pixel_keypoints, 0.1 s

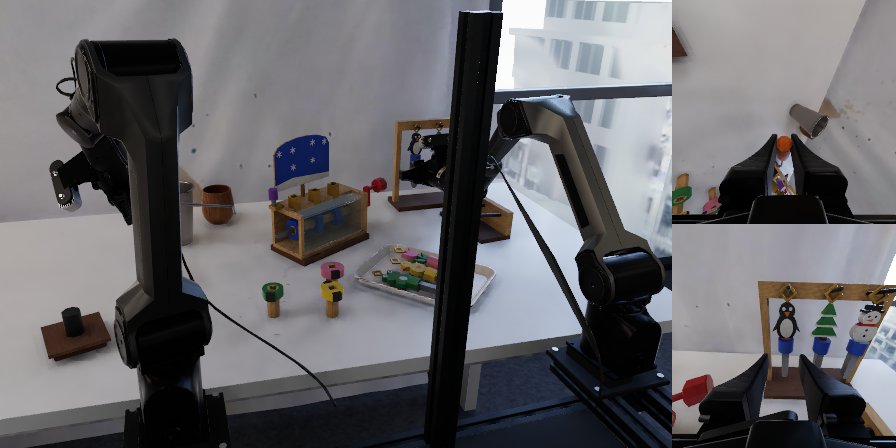R 202 -137 1331, -26 -29 92, 96 -11 24, 39. L -348 -40 964, -6 47 88, -39 -83 41, 18. Camera 528, 0 -92 -40

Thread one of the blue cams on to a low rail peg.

R608429500573414499598411501 L279441520310499507315510513
